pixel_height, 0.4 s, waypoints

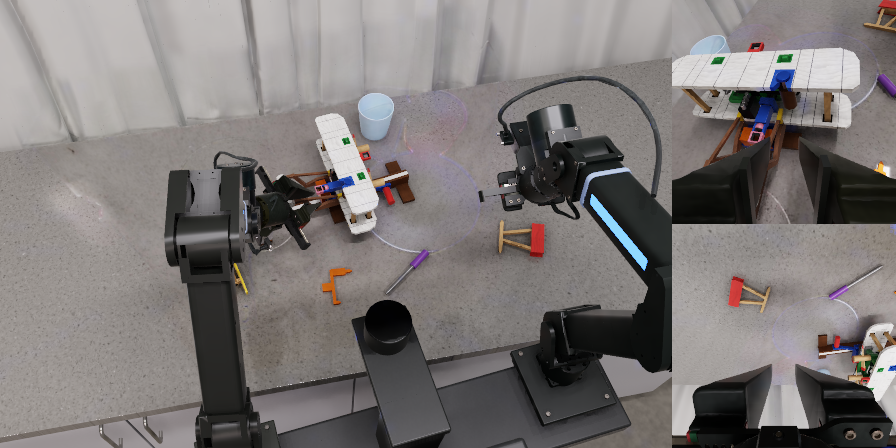R 294 891 600, -7 91 41, -98 0 -18, 24. L -42 1015 675, 67 52 53, 50 21 -84, 24. Camera 1146, 0 85 52, 100 0 0

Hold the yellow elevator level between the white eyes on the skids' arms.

R517196254500500500499 L287213128525527569495
